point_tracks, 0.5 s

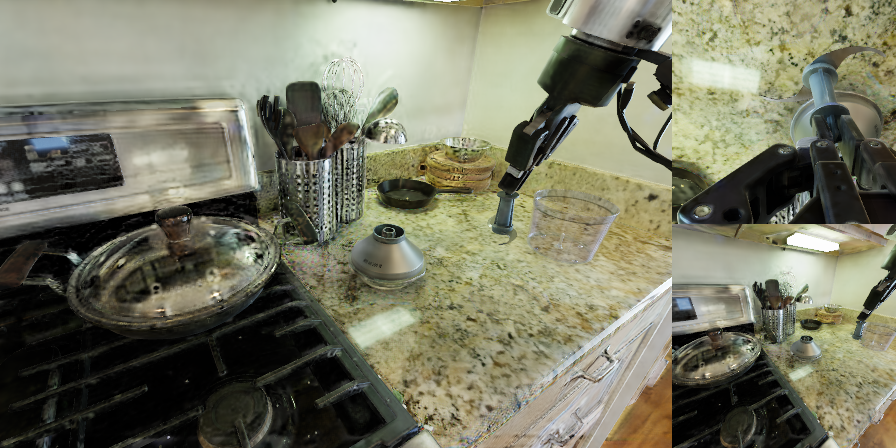R 232 -56 431, -19 74 64, -75 31 -58, 13. Camera 355, 0 -89 -46
0: (572.8, 88.8, 0.354)
1: (518.5, 178.2, 0.441)
2: (507.4, 184.0, 0.422)

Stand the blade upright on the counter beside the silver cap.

0: (527.4, 123.0, 0.339)
1: (473.6, 210.8, 0.419)
2: (468.0, 216.2, 0.405)
